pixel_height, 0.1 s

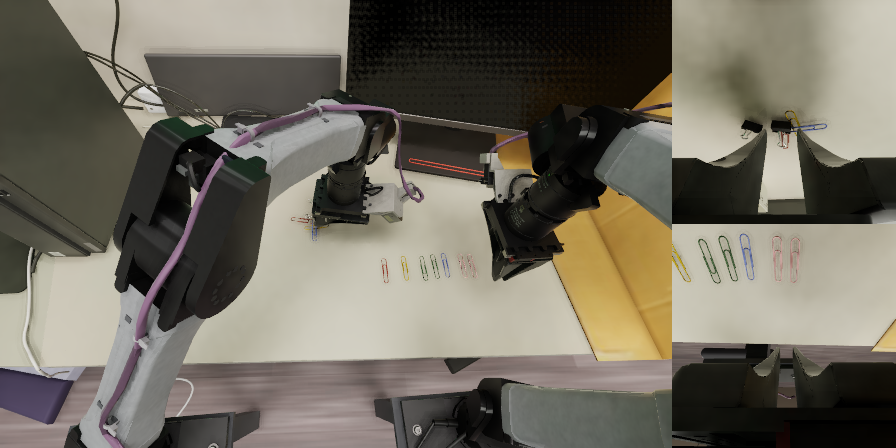R 283 446 171, 0 100 -1, 100 0 7, 13. L -2 519 308, 0 100 0, -11 0 -99, 31. Camera 544, 4 87 49, 100 -5 0

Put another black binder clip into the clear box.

R500271097500500500501 L322222006497501501501
